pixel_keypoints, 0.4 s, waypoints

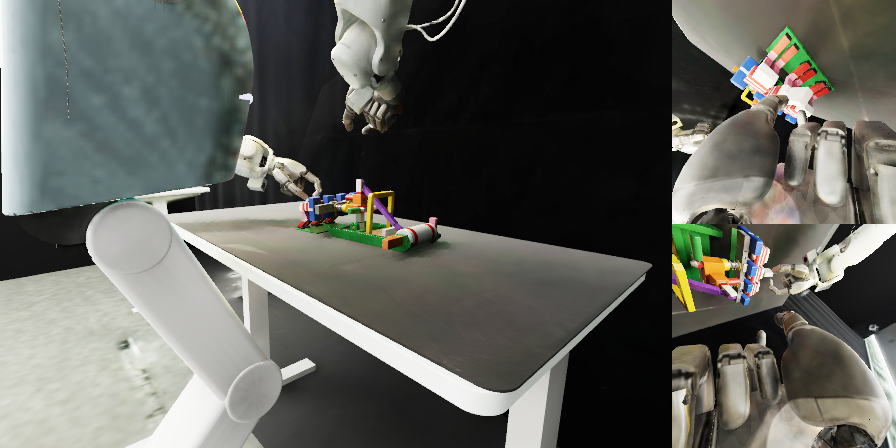R 49 -215 791, -41 55 73, -89 -6 -46, 28, tips -37 -77 202, -33 -110 201, -18 -75 101, 2 -78 93, 20 -85 82. L -76 -80 1013, 47 83 -30, 68 -13 72, 23, tips -45 84 195, -44 115 195, -21 77 100, 0 79 94, 18 86 83. Camera 200, 0 -98 -19

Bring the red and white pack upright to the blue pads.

R549293500532362502511356498t500499500i500500500r500500500 L454401500479448503466450497i500500500
